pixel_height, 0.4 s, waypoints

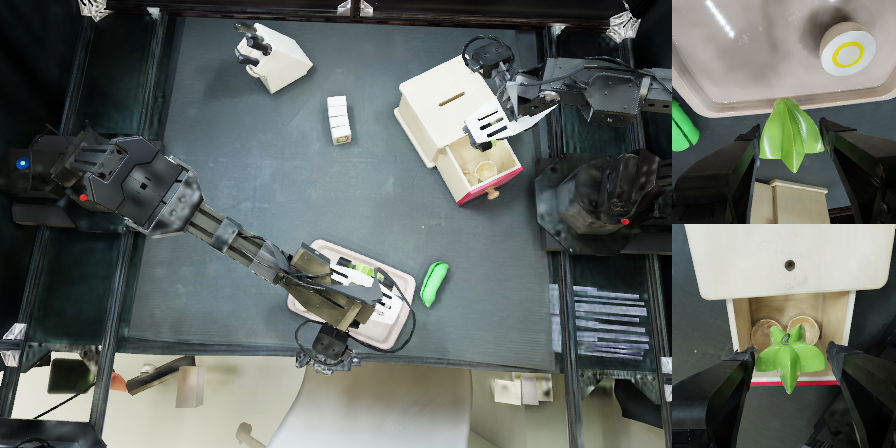R 267 757 356, -7 99 13, 90 0 44, 47. L 53 842 125, 15 94 32, -91 0 43, 43. Camera 912, 0 97 25, 100 0 0

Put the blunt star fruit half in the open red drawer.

R488137149500501498456 L367276072500500500457
